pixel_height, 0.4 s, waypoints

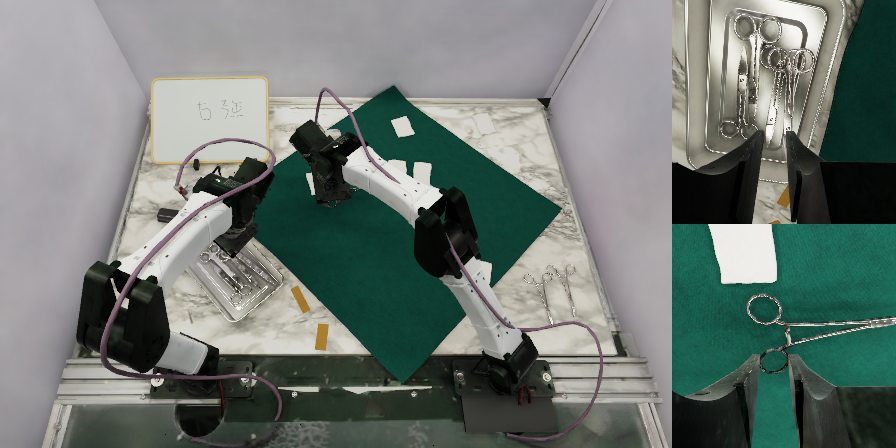R -1 888 575, -3 91 42, 99 -4 16, 26. L -208 836 423, -38 89 27, 59 1 80, 22. Camera 946, 1 87 49, 100 -1 0

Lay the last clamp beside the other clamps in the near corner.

R331193081503500503489 L234245110500500500499
